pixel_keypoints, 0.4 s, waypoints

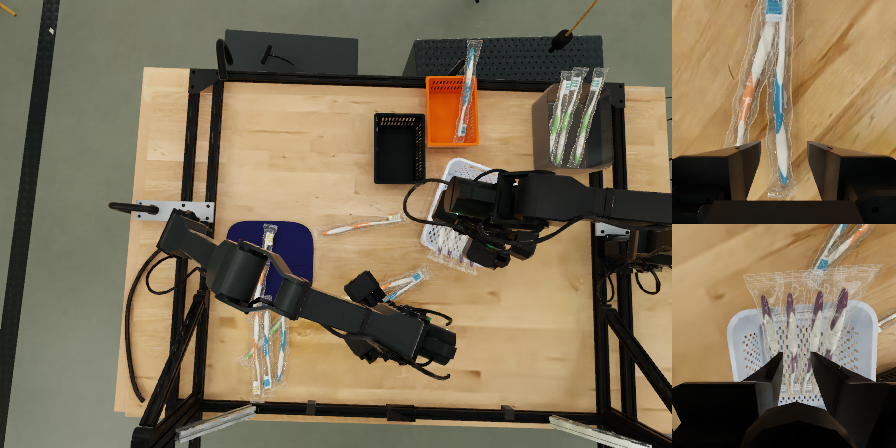R 264 19 770, -8 28 96, -91 -41 5, 26. L 93 185 818, -2 10 100, 60 80 -7, 39. Camera 873, 0 -10 -100

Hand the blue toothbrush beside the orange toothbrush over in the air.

R704465399668520410638480404 L549639541549643536534614535
